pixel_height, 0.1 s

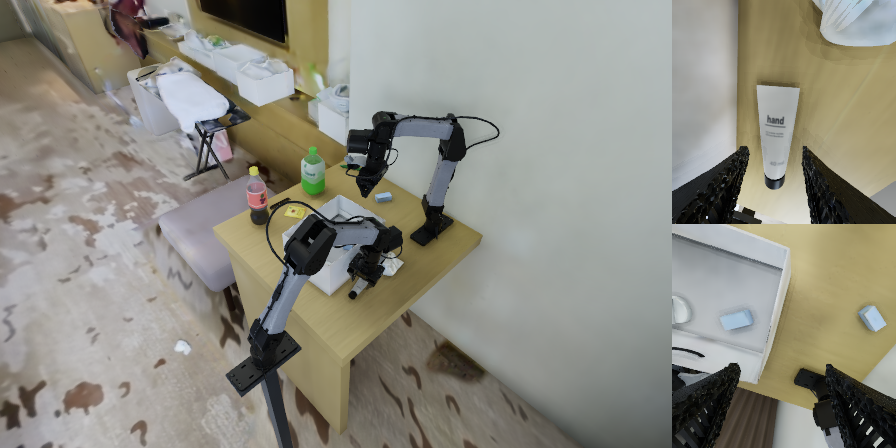R 117 820 1084, -10 99 -1, 46 5 89, 86. L 83 1006 815, -16 98 8, 84 18 -51, 55. Camera 1040, 0 67 74, 100 0 0

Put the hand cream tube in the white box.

R370188220 L361284019500500499499
